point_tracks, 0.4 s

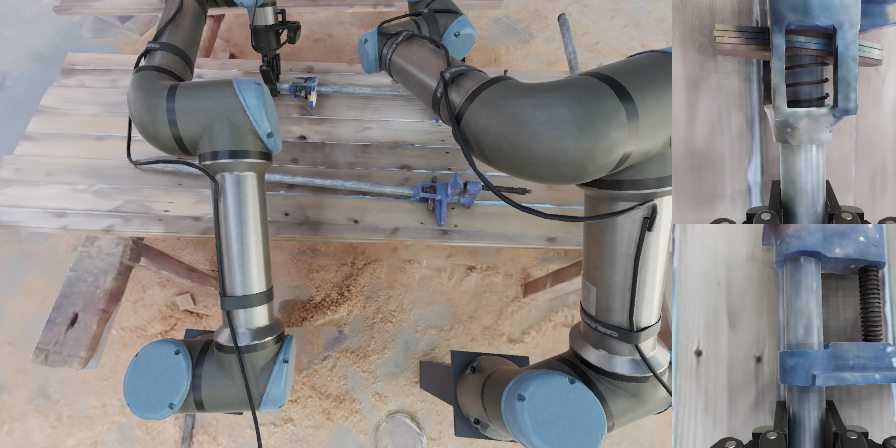R 266 -374 915, 30 37 88, -8 93 -36, 26. L -181 -396 948, 4 73 68, -10 68 -73, 26. Camera 758, -4 -36 -93
0: (426.9, 59.5, 0.810)
1: (428.6, 87.7, 0.924)
2: (428.9, 100.2, 0.907)
10: (267.7, 45.9, 0.866)
11: (273.2, 93.8, 0.931)
12: (276.9, 88.0, 0.964)

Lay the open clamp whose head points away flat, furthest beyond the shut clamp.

0: (427.0, 59.5, 0.810)
1: (428.6, 85.4, 0.927)
2: (429.0, 102.5, 0.904)
10: (267.6, 44.2, 0.862)
11: (274.2, 90.7, 0.937)
12: (275.8, 88.1, 0.951)
